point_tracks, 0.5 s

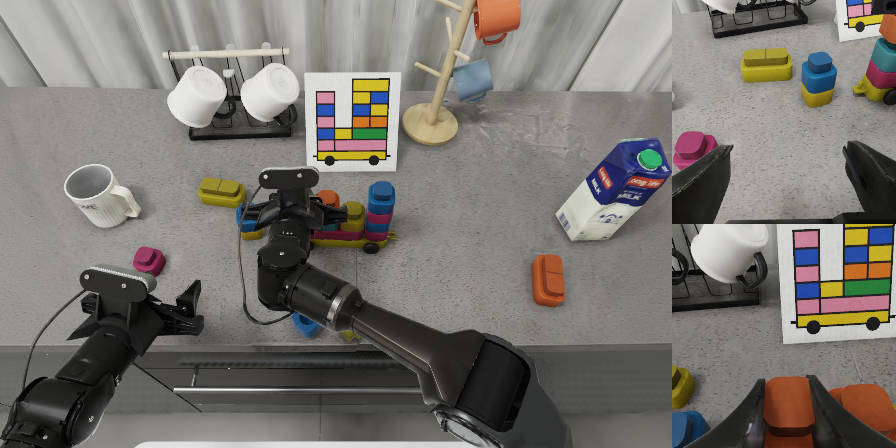R -61 -51 699, 3 -52 85, 100 4 -1, 25. L -240 89 619, 15 -46 87, 98 17 -8, 64. Camera 697, 1 -55 -84
0: (290.3, 232.3, 0.597)
1: (285.4, 192.4, 0.699)
2: (312.6, 193.6, 0.699)
10: (122.5, 343.6, 0.514)
11: (198.7, 290.6, 0.616)
12: (144.0, 279.9, 0.622)

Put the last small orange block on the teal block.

0: (291.3, 236.9, 0.608)
1: (294.0, 197.7, 0.711)
2: (306.0, 198.2, 0.710)
10: (122.5, 343.7, 0.514)
11: (198.8, 290.5, 0.616)
12: (143.8, 280.0, 0.622)
